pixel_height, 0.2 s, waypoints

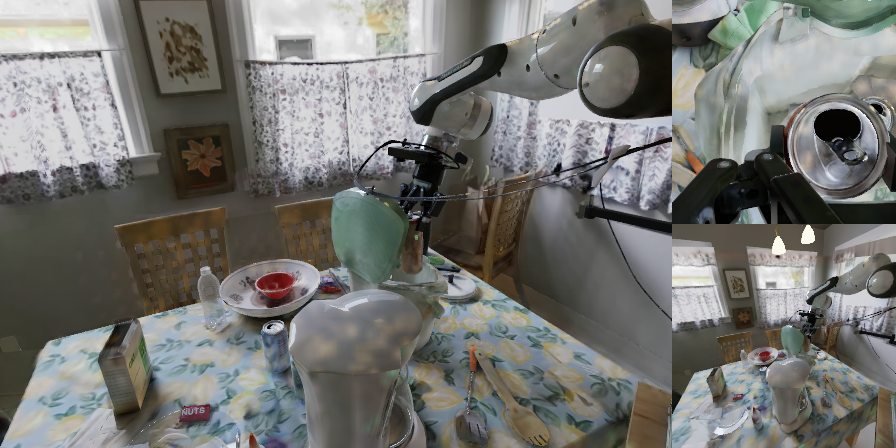R 167 363 884, -35 90 -25, -55 2 83, 55. Camera 701, -2 37 93, 100 6 0

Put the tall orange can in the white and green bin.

R410254259502499501499
